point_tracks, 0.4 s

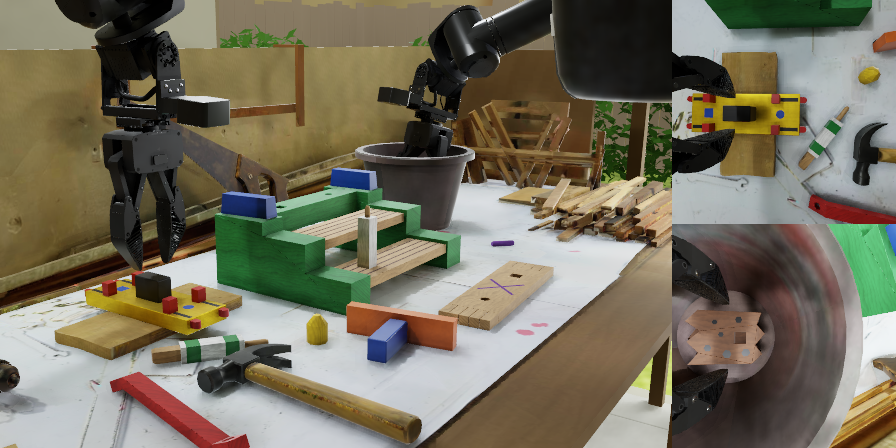R 150 -37 1491, -22 97 9, -54 -20 82, 81. L -232 44 951, 1 97 23, -57 20 -80, 40. Camera 351, 0 -97 -23
0: (426.1, 145.6, 1.480)
1: (428.4, 209.9, 1.450)
2: (396.6, 200.7, 1.533)
10: (144.7, 164.4, 0.924)
11: (132.8, 264.5, 0.927)
12: (169.5, 253.3, 0.976)

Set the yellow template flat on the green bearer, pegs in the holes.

0: (426.3, 143.5, 1.480)
1: (428.8, 207.8, 1.450)
2: (396.6, 198.5, 1.533)
10: (144.7, 164.4, 0.924)
11: (132.6, 264.6, 0.927)
12: (169.7, 253.2, 0.976)
